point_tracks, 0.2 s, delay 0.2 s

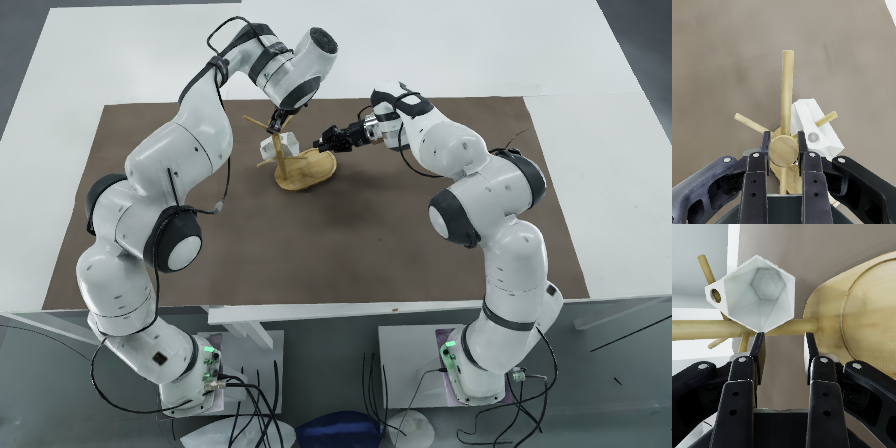R -52 -244 1230, -91 20 37, 41 24 88, 32. L -175 -272 1084, -44 29 85, 23 -87 43, 26. Camera 1118, 0 -45 -89
0: (354.7, 135.6, 1.186)
1: (315.7, 143.0, 1.207)
2: (323.1, 149.9, 1.253)
10: (287.6, 101.8, 0.982)
11: (275.5, 119.8, 1.093)
12: (270.5, 132.4, 1.074)

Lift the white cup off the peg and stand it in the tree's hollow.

0: (347.6, 135.3, 1.216)
1: (309.3, 142.1, 1.232)
2: (316.2, 149.1, 1.279)
10: (287.5, 101.9, 0.982)
11: (274.1, 123.3, 1.088)
12: (271.9, 128.8, 1.079)
